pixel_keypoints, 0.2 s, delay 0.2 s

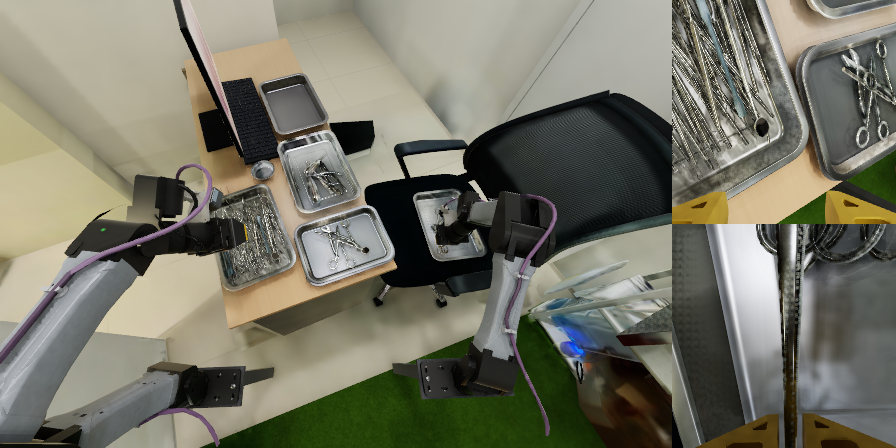R 391 64 995, -8 37 92, 100 2 8, 5. L -225 27 598, 40 2 92, 89 -22 -39, 36. Camera 736, 0 -45 -89

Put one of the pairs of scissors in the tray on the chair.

R620512519604528519607528517 L351520500408514502392521498
